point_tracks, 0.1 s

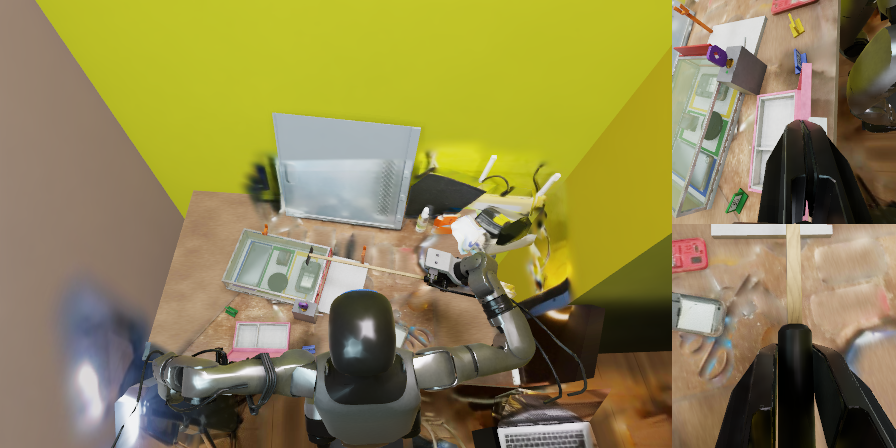R 248 146 1052, -51 30 81, 28 -83 49, 18. L -222 342 970, 71 -1 70, 4 100 -2, 0. Camera 1156, -2 -50 -87
0: (466.1, 270.2, 0.955)
1: (429.7, 286.5, 1.043)
2: (432.1, 273.5, 1.061)
10: (196.3, 379.7, 0.885)
11: (244.1, 370.0, 0.969)
12: (243.8, 361.6, 0.970)

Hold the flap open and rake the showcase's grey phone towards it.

0: (472.8, 272.2, 0.947)
1: (435.8, 284.8, 1.039)
2: (437.1, 277.9, 1.048)
10: (198.9, 376.9, 0.890)
11: (246.8, 366.7, 0.972)
12: (246.3, 358.4, 0.973)
